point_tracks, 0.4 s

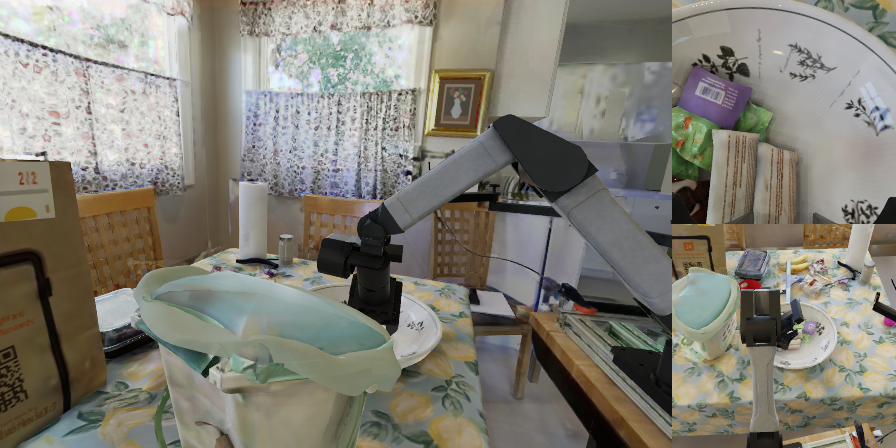R 72 224 650, 11 69 72, 97 9 -22, 50. Camera 405, 5 -97 -22
0: (370.3, 305.4, 0.564)
1: (354.9, 333.4, 0.658)
2: (389.8, 339.1, 0.642)

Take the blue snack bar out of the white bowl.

0: (370.3, 310.3, 0.566)
1: (354.4, 337.0, 0.661)
2: (390.7, 343.0, 0.644)
